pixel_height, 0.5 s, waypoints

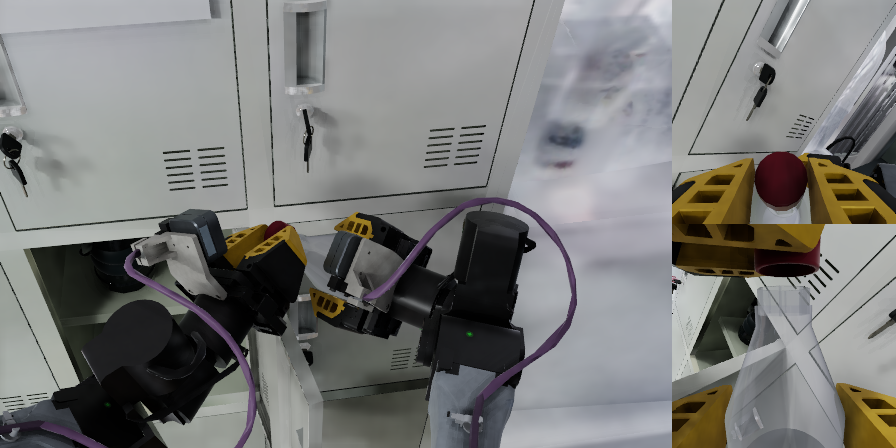R 18 616 499, -80 20 56, 36 -58 73, 61. L -41 555 480, 46 -19 86, 71 -51 -49, 30. Camera 1112, 3 74 67, 100 -3 0

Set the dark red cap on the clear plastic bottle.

R333262497500500500460 L283243546499500501470
